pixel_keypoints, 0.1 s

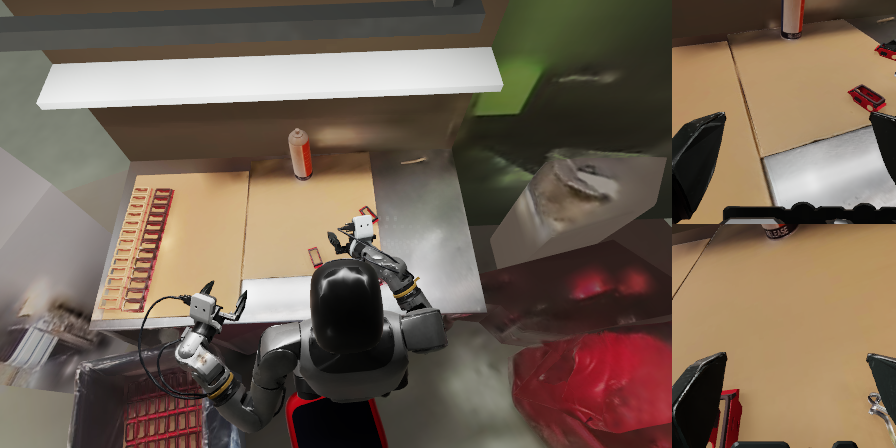R 21 24 1101, -45 -41 79, 89 -12 44, 82. L -259 157 940, 28 -70 66, 96 23 -17, 82. Camera 1068, -1 -46 -89

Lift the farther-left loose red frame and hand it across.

R512552492475529498509520495
